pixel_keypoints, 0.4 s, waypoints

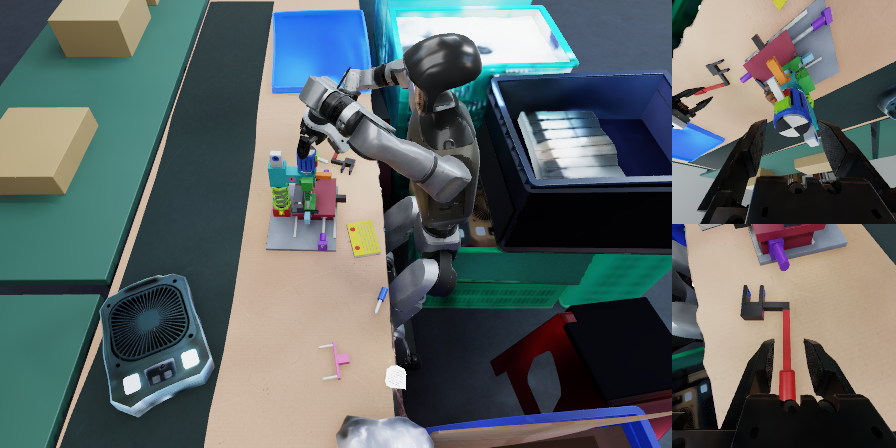R 12 -260 1348, -25 96 15, -94 -27 19, 31. L -58 -170 1029, -23 49 84, -56 64 -53, 56. Camera 948, 0 -61 -79

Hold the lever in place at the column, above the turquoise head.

R513323503509384503496379502 L486336500464406498485376502
